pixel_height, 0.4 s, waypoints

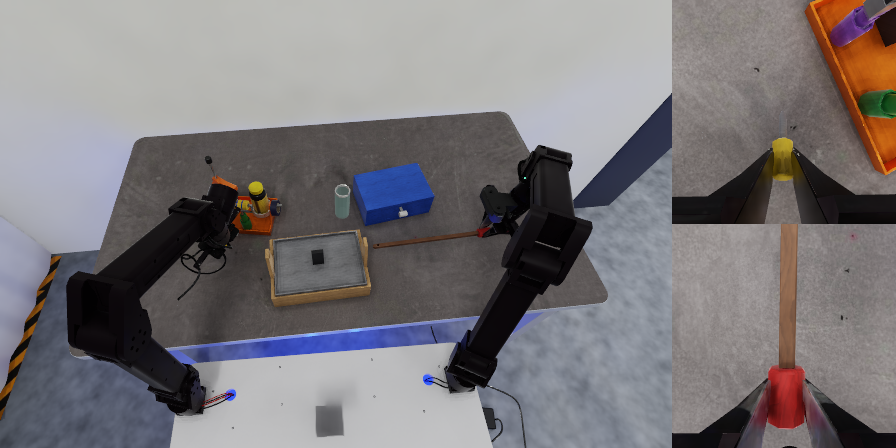R 379 764 480, -30 95 -4, -15 0 99, 22. L -295 778 452, -19 94 30, 50 -17 85, 12. Camera 881, 0 83 55, 100 1 0

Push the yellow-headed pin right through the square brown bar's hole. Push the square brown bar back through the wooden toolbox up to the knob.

R486230127500501500478 L229243143487481470488
